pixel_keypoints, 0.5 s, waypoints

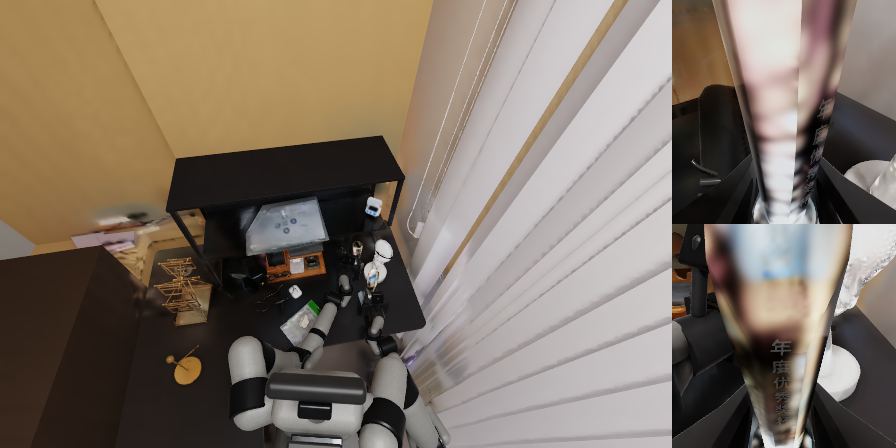R 140 270 1165, -12 -68 72, 99 -8 9, 35. L 91 154 1304, 41 -61 68, 91 34 -25, 35. Camera 1199, 2 -63 -78

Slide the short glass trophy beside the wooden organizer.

R541639500532599501537599499 L505577492519551494515548488
